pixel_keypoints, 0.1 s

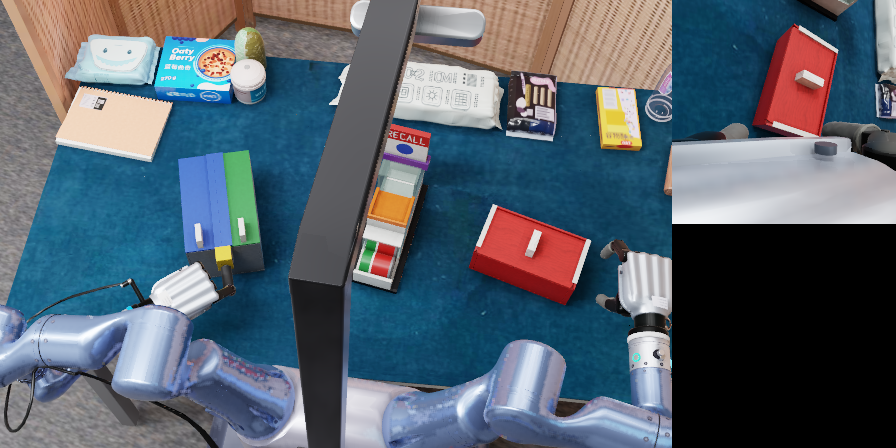R 441 88 1370, -42 -3 91, 12 -99 2, 58, tips -23 68 136, -29 143 136, -29 83 76, -47 87 73, -63 88 64. L -225 139 1497, 32 34 89, 86 -50 -12, 57, tips 33 71 137, 38 147 134, 36 85 76, 53 87 71, 71 91 66. Camera 1463, 0 -48 -87

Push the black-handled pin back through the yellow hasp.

R823590500764618500770541500t500500500m500500500r500500500l500500500 L342587501394597501356631501t500500500i500500500
